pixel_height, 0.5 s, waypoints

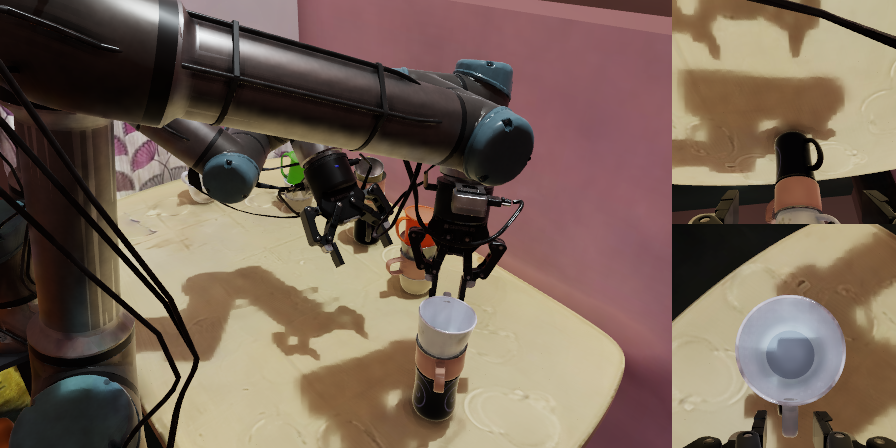R 161 479 602, -10 96 -25, -98 -5 20, 36. L 45 471 684, 40 71 -58, 85 -5 52, 88. Camera 655, 0 52 86, 100 0 0

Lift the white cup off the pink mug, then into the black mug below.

R445303159500500500464 L365256184
